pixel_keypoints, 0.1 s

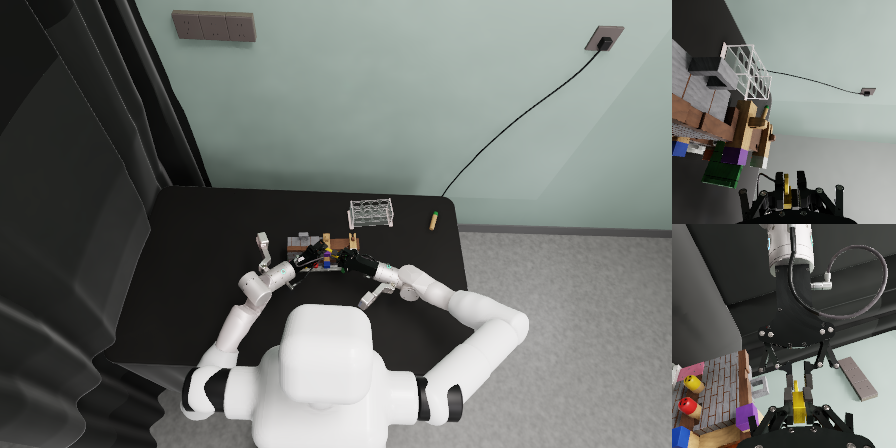R -3 97 1241, -94 -35 3, 22 -66 -72, 11. L -41 78 1241, 70 -42 58, 20 -66 -72, 14. Camera 1309, 3 -53 -85

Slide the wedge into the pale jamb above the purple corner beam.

R535566500498549497500544503 L455567497486533495483546500
